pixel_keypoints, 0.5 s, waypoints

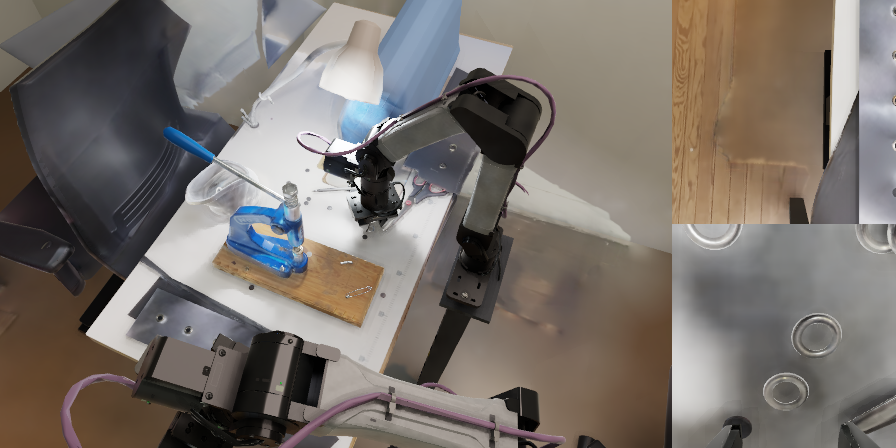R 80 0 1141, 3 56 83, 96 -25 14, 32. L -162 222 638, -45 34 82, 37 -77 52, 90. Camera 977, 0 -55 -83

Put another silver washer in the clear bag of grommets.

R538447498523502498549493499 L396762500
